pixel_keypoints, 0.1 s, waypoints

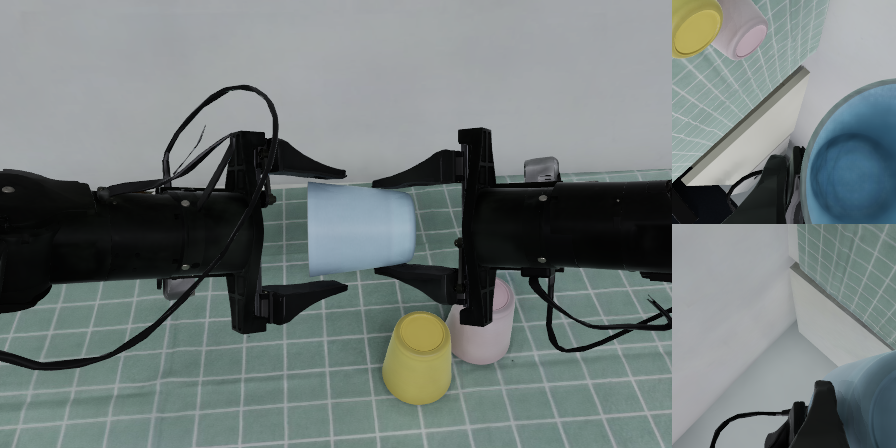R 47 3 455, -83 1 56, 2 100 2, 60. L -8 4 448, 83 -2 56, -1 -100 -2, 83. Camera 575, -3 -68 -74

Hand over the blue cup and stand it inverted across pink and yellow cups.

R711504497557439497559573497 L343513502489394499491619499
